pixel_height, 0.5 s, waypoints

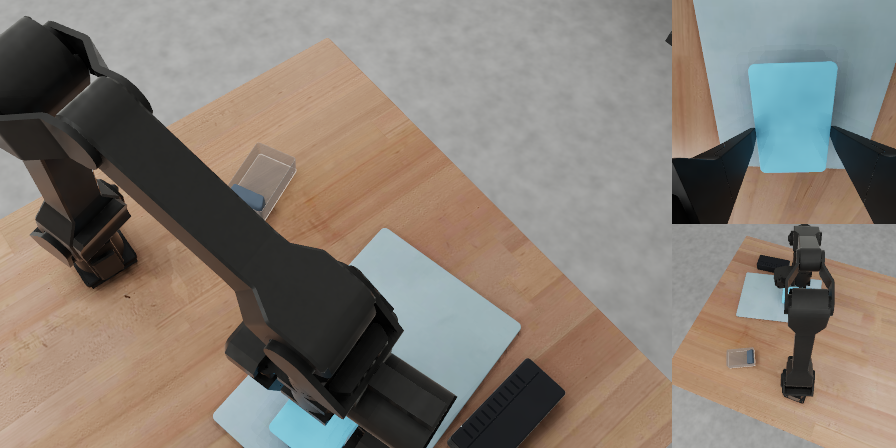R -12 660 153, 0 100 0, 80 0 -60, 67. Camera 709, 0 88 48, 100 0 0

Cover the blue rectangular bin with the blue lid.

R324406048500500500519
